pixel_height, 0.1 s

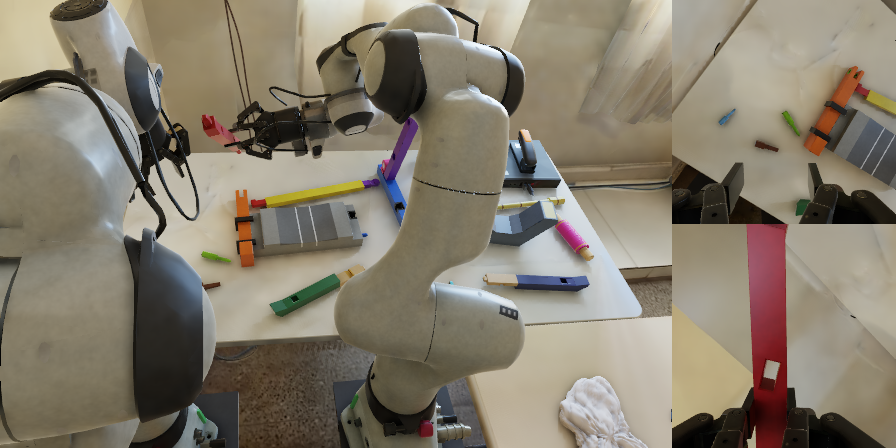R -198 694 876, -96 20 -19, 27 68 -68, 26. L -273 620 650, 7 98 19, 72 -18 67, 58. Camera 922, 5 74 67, 100 -7 0

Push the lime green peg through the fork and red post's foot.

R231143216484502503474 L171191261493489495501
